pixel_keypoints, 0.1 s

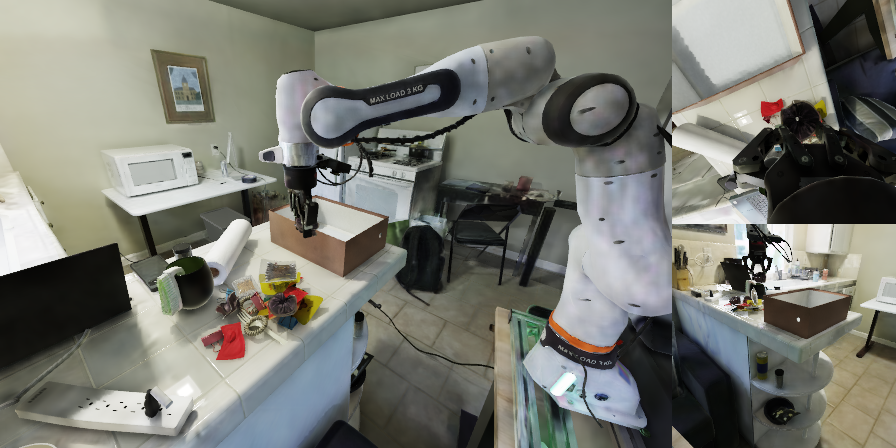R -82 14 666, -1 91 42, 47 37 -80, 46. Camera 471, 2 -91 -42

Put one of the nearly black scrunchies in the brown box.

R478432555477496526481501575
